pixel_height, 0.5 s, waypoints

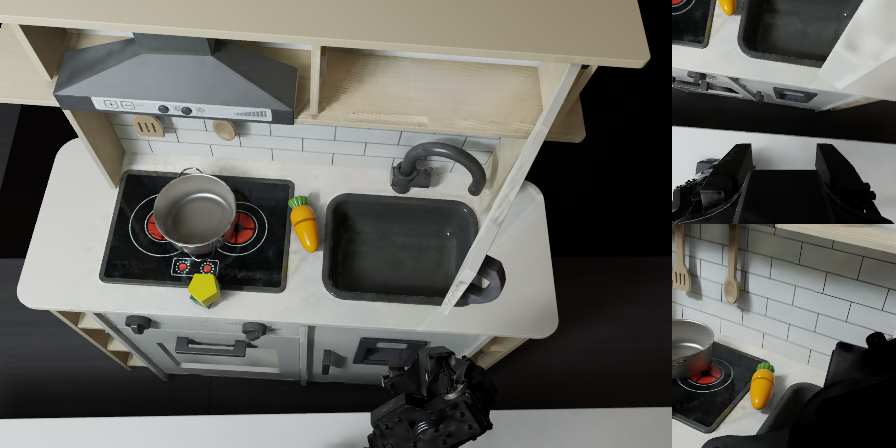R 128 652 131, -4 92 39, 99 0 10, 50. Camera 843, 5 90 43, 100 -5 0

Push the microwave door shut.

R523322241542492509500
